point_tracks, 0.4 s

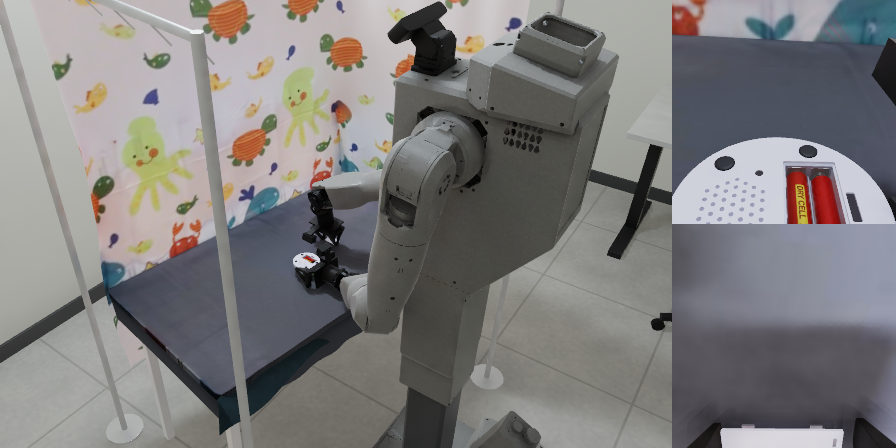R -22 56 2212, 13 72 68, -76 -36 54, 55. L -92 129 2062, -71 -30 63, 69 -43 58, 89. Base. Camera 1309, 0 -83 -56
0: (324.9, 215.0, 2.130)
1: (338.0, 244.0, 2.191)
2: (321.8, 235.9, 2.232)
10: (334.1, 276.2, 1.986)
11: (319.7, 255.8, 2.093)
12: (295.9, 271.1, 2.030)
base: (0.000, 0.000, 0.000)

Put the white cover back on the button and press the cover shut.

0: (324.9, 215.1, 2.130)
1: (336.4, 243.2, 2.196)
2: (323.6, 236.8, 2.228)
10: (333.6, 277.3, 1.986)
11: (318.7, 257.2, 2.092)
12: (296.1, 271.7, 2.032)
